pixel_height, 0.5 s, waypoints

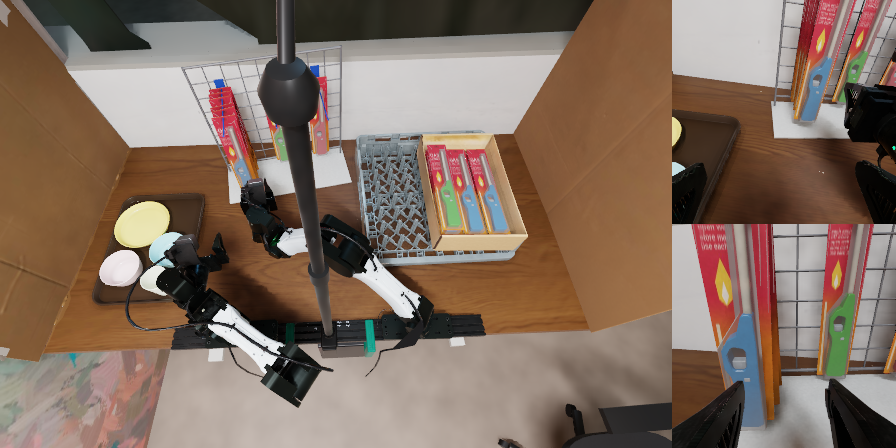R -255 799 600, -20 -6 98, 98 2 20, 49. L -372 776 393, -10 13 99, 99 -12 11, 91. Camera 976, -1 87 49, 100 1 0

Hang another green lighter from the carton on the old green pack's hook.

R324182201435500492501 L203240200500500500500
